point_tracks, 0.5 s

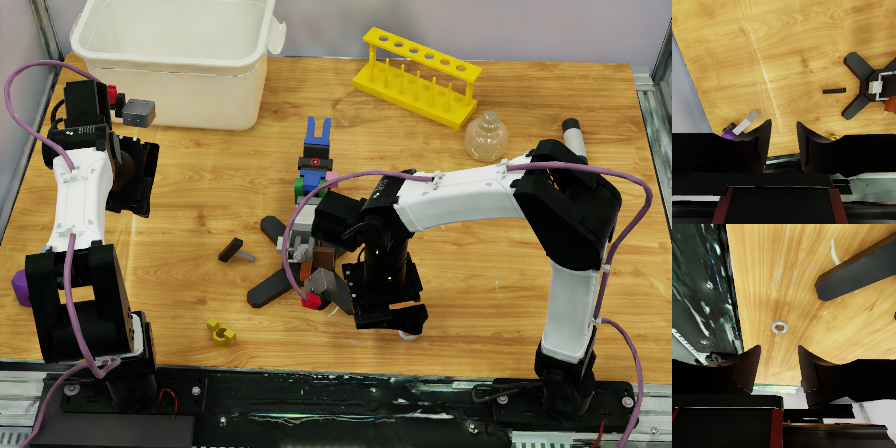R 103 129 1381, 0 64 77, -20 -75 63, 56. L -303 -30 1385, 11 10 99, 98 14 -12, 39. Camera 1199, 0 -64 -77
0: (410.1, 262.0, 1.289)
1: (411.8, 332.6, 1.357)
2: (399.4, 291.1, 1.405)
10: (103.2, 192.7, 1.266)
11: (151.0, 206.4, 1.381)
12: (112.9, 200.9, 1.388)

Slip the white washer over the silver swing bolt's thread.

0: (407.3, 274.8, 1.312)
1: (410.2, 343.9, 1.379)
2: (397.9, 302.4, 1.428)
10: (103.2, 192.7, 1.266)
11: (151.1, 206.4, 1.381)
12: (112.7, 200.9, 1.388)
